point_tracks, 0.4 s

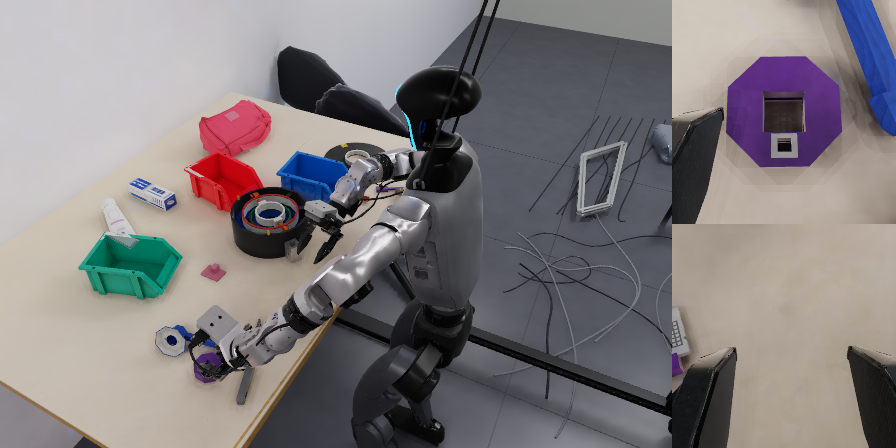R -59 66 1190, -53 84 -14, -79 -43 44, 43. L -221 243 1014, -59 27 76, 56 -53 63, 73. Camera 881, 0 -77 -64
0: (337.8, 208.3, 1.206)
1: (320.0, 261.1, 1.176)
2: (297.6, 248.0, 1.203)
10: (247.3, 349.0, 0.924)
11: (233.8, 338.7, 1.044)
12: (198.5, 373.3, 0.985)

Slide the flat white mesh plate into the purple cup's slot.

0: (343.7, 222.7, 1.213)
1: (343.5, 278.2, 1.179)
2: (316.1, 271.6, 1.192)
10: (246.7, 351.3, 0.915)
11: (231.5, 342.9, 1.034)
12: (197.3, 379.5, 0.972)
